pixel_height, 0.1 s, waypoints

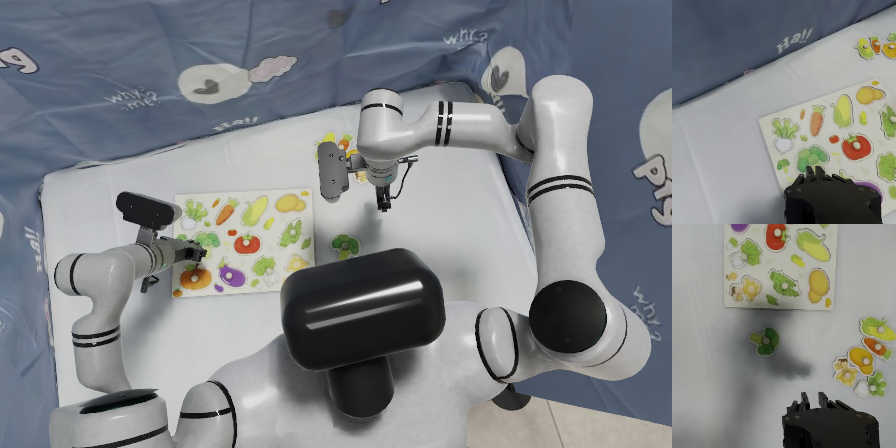R 93 864 298, 10 99 1, -10 0 99, 22. L -291 899 204, 11 94 34, 95 0 -30, 9. Camera 950, 0 96 27, 100 0 0

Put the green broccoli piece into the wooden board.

R389190087500518500500 L216242055496506501513
